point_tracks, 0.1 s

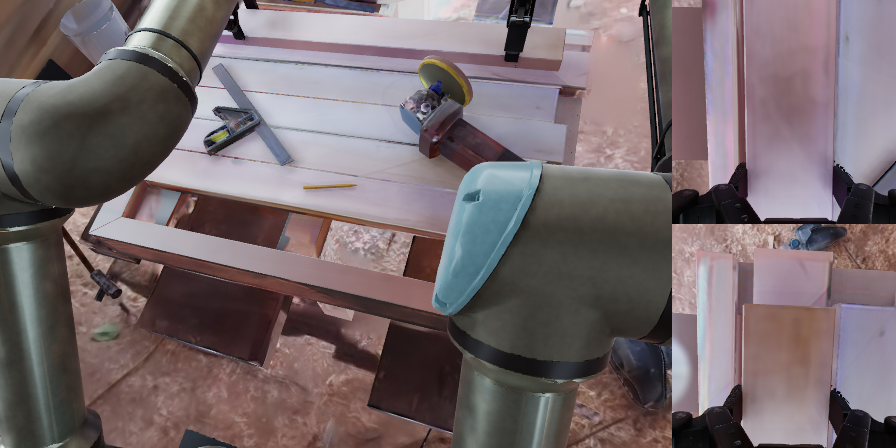R 296 -302 785, 17 44 88, -27 88 -39, 70. L -175 -391 921, 17 44 88, -28 88 -38, 70. Camera 768, -16 -43 -89
0: (527.8, -23.1, 0.680)
1: (517.5, 22.9, 0.803)
2: (510.6, 62.2, 0.768)
10: (222.4, -33.6, 0.815)
11: (237.8, 39.8, 0.903)
12: (254.1, 6.8, 0.938)

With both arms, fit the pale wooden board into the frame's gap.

0: (529.0, -24.8, 0.677)
1: (516.9, 29.8, 0.793)
2: (513.1, 52.0, 0.773)
10: (221.8, -35.1, 0.812)
11: (241.1, 31.0, 0.909)
12: (250.2, 12.7, 0.928)
